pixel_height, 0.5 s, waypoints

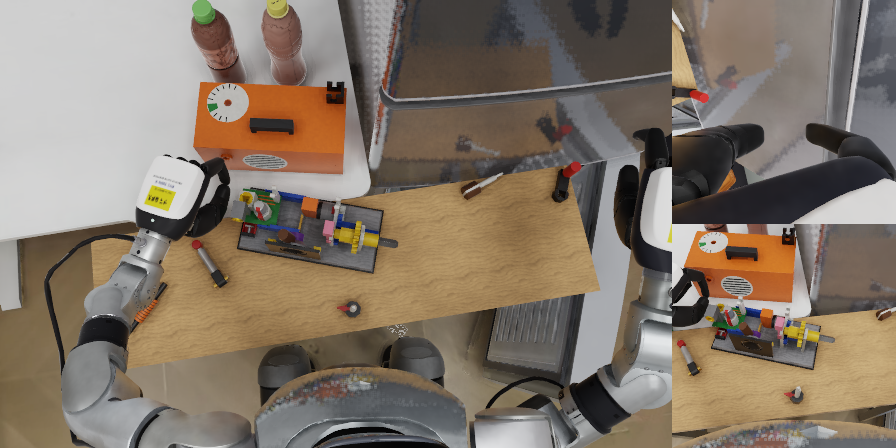R 374 610 220, 1 60 80, -4 -80 60, 36, tips -19 97 190, -19 147 197, -18 100 111, -38 101 108, -57 106 101. L -181 829 247, 55 75 37, 10 -50 86, 0, tips 9 114 181, 11 128 187, 12 102 112, 31 108 109, 50 113 101. Camera 891, 0 98 21, 100 0 0

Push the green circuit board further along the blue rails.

R636155281500500500504t500500500i500499500m500500500r500500500l500500500 L230184054501498501500t500500500i500500500m500500500r500500500
